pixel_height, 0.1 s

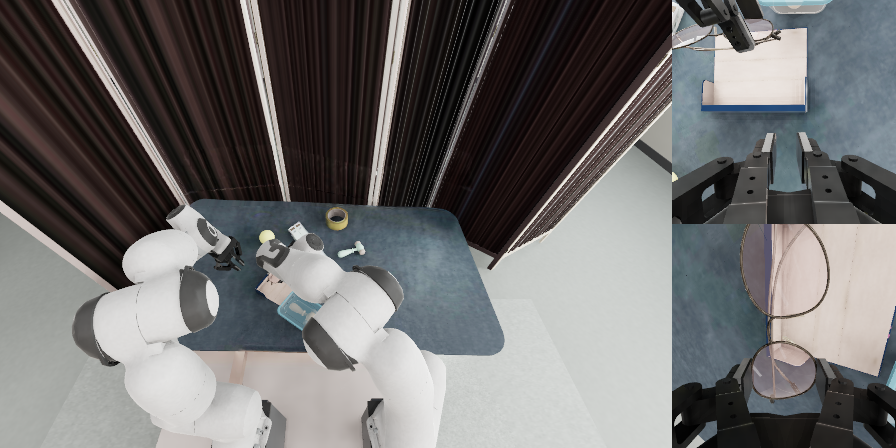R -244 993 590, -54 83 11, 74 53 -40, 46. L -386 936 605, 35 94 1, -46 18 -87, 17. Camera 1127, 0 75 66, 100 0 0

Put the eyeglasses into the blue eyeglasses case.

R275274135500500500460 L238265191500500500499
